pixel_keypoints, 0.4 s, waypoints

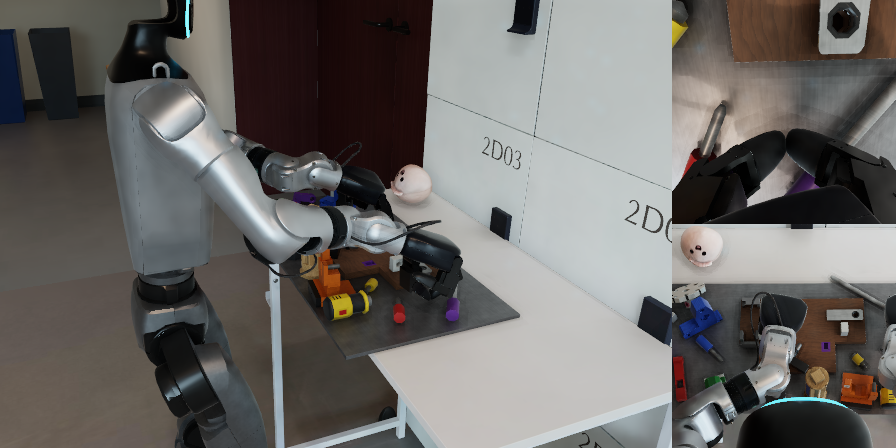R 147 118 976, 2 92 40, 93 -16 33, 0, tips -13 84 121, -12 92 121, -50 44 58. L 49 15 1143, -1 92 39, 100 0 4, 0, tips 5 81 118, 7 87 124, 46 41 54. Camera 514, 1 -92 -40

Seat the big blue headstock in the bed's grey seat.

R594510505584615505595612506 L530429503534520505523521505t500500500
